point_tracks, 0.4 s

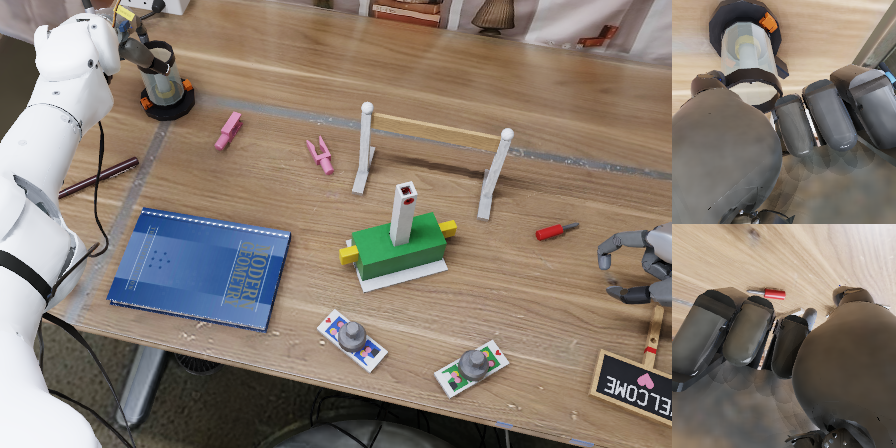R 368 72 895, -51 43 75, 4 88 -48, 26, tips -43 -147 234, -40 -178 233, -11 -138 135, 9 -142 131, 21 -151 119. L -304 -266 1090, 18 43 89, -61 -66 44, 61, tips -61 138 231, -64 214 230, -18 148 133, 0 151 127, 13 162 117. Camera 903, 0 -52 -86
0: (690.3, 241.1, 0.805)
1: (605.7, 262.4, 0.906)
2: (613.8, 293.5, 0.884)
3: (-0.043, -0.147, 0.234)
4: (-0.040, -0.178, 0.233)
5: (-0.011, -0.138, 0.135)
6: (0.009, -0.142, 0.131)
7: (0.021, -0.151, 0.119)
10: (115.7, 9.6, 0.984)
11: (138.7, 48.4, 1.108)
12: (162.5, 75.6, 1.072)
13: (-0.061, 0.138, 0.231)
14: (-0.064, 0.214, 0.230)
15: (-0.018, 0.148, 0.133)
16: (0.000, 0.151, 0.127)
17: (0.013, 0.162, 0.117)

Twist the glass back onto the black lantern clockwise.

0: (690.1, 240.9, 0.805)
1: (605.4, 261.4, 0.906)
2: (613.9, 294.3, 0.883)
3: (-0.042, -0.147, 0.234)
10: (115.6, 9.7, 0.984)
11: (136.6, 46.0, 1.111)
12: (164.7, 78.1, 1.069)
13: (-0.064, 0.132, 0.231)
14: (-0.064, 0.215, 0.230)
